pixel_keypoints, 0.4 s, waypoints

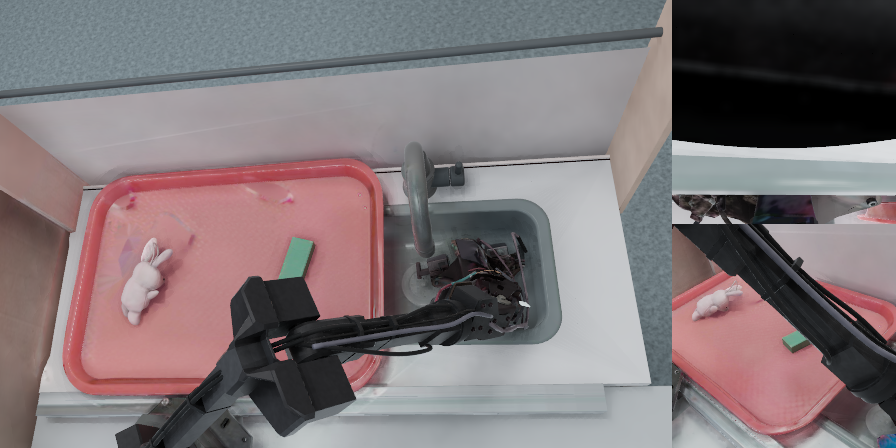R 167 45 778, 5 -27 96, -97 21 12, 44. Camera 711, -20 -38 -90

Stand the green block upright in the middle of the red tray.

R644597499656534498602551500
